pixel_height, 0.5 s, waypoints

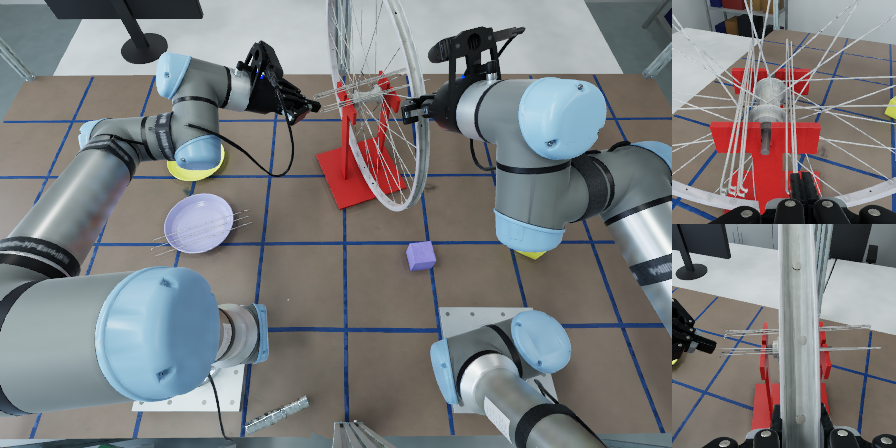R 142 451 472, -26 64 72, 94 0 34, 24. L -50 580 595, 79 54 30, 35 0 -94, 4. Camera 942, 0 89 46, 100 0 0

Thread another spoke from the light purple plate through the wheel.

R418103490500500500476 L322104360500500500496
